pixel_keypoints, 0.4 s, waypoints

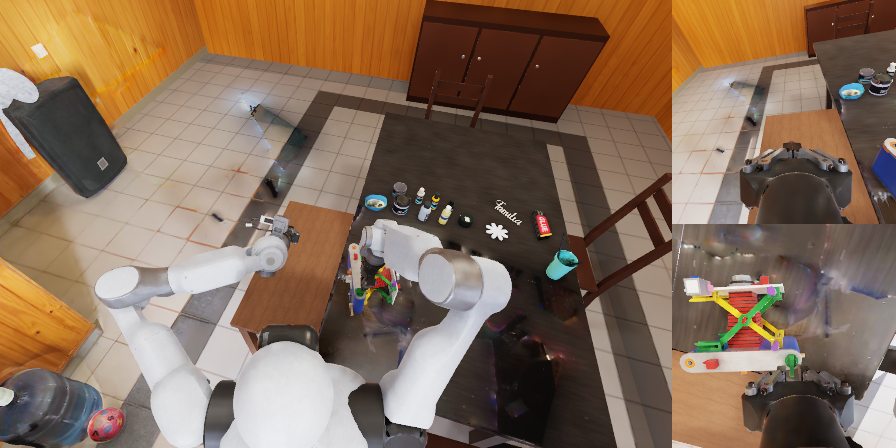R 89 215 1110, -14 62 77, 4 78 -62, 19. L -156 11 1164, 8 -23 97, 96 28 -2, 0. Camera 1162, 2 -63 -77

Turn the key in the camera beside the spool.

R532571512524589514526607508 L448518500459506500454504500
